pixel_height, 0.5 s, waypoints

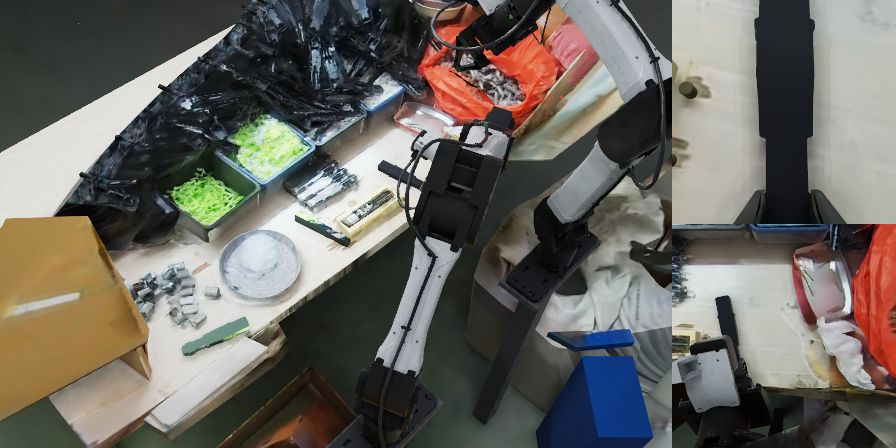R 252 779 971, -33 89 31, 71 2 70, 98. L 196 1068 918, -46 80 38, 56 -7 82, 19. Camera 1083, 1 79 61, 100 -1 0

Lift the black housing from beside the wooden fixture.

R466058283483499510446 L433163074511499493489
